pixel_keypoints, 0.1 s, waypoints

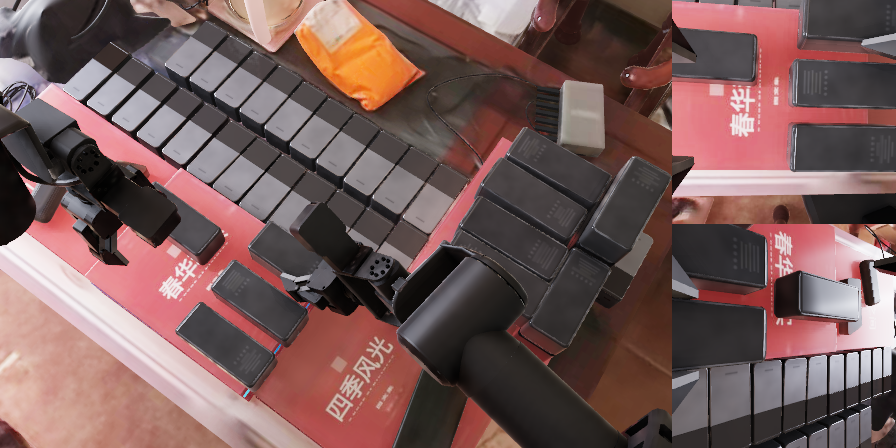R -44 56 909, -57 -11 82, 59 -75 31, 54. L -256 14 858, 14 47 87, -57 76 -31, 69. Camera 994, 0 -38 -92

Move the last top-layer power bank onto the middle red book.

R517586512448598508485527512 L263446500283555501326480500
